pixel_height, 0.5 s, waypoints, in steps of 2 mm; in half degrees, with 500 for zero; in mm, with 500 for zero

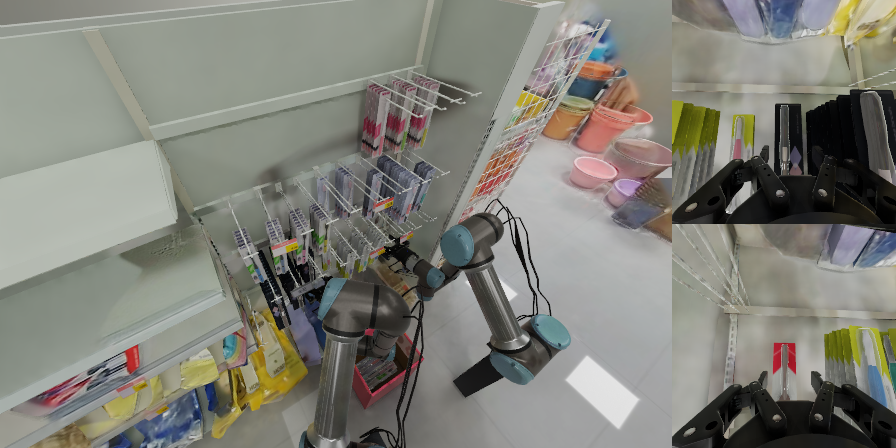R 233 1014 810, -58 17 80, -81 0 -59, 72. L -96 1018 601, -53 18 83, -84 0 -54, 72. Camera 1690, 0 74 67, 100 0 0

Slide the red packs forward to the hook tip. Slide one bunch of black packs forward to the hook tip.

R374230337500500500499 L310273336500500500499
